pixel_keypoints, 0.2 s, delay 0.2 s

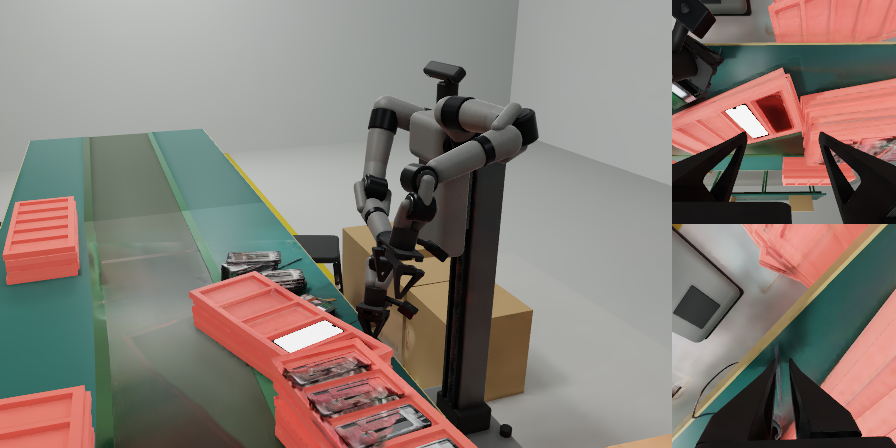R 91 289 1666, -8 98 16, -38 12 -92, 15. L 118 133 1417, -24 94 25, 34 32 -89, 89. Camera 860, 0 -94 -34

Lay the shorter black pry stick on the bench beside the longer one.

R540585494538650496532657492 L569514500565607500544577500
